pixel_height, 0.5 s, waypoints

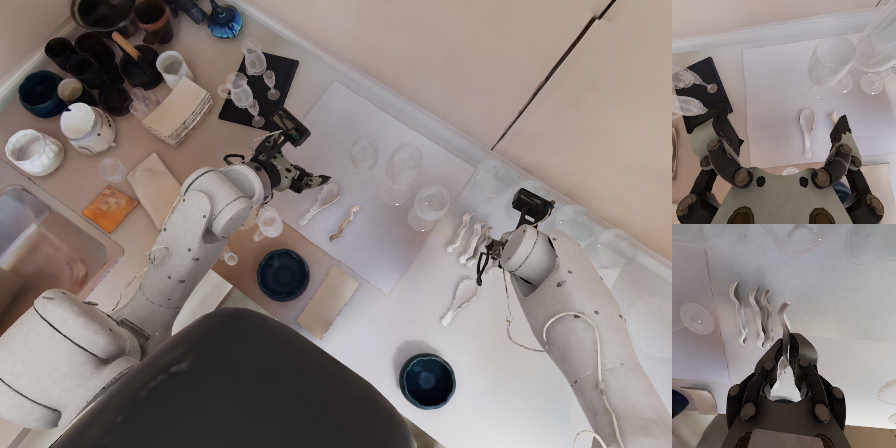R 349 881 176, 13 96 25, 88 1 -48, 8. L -62 804 361, 54 60 60, 73 3 -69, 121. Camera 955, 0 97 26, 100 0 0

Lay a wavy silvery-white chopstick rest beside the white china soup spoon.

R498312071507516512492
